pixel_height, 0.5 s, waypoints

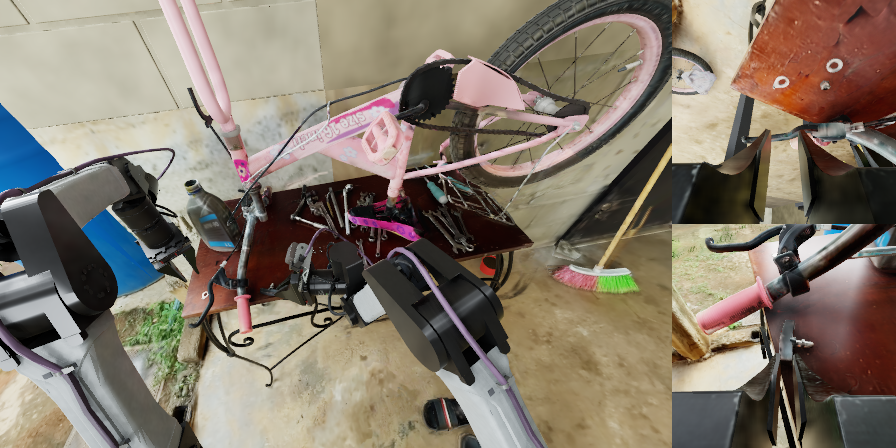R -174 541 311, -99 7 7, 7 0 100, 11. L -373 469 326, -1 100 0, 72 0 70, 24. Camera 558, -5 72 70, 100 7 0

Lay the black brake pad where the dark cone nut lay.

R281290017500501500513 L188272091496493496501
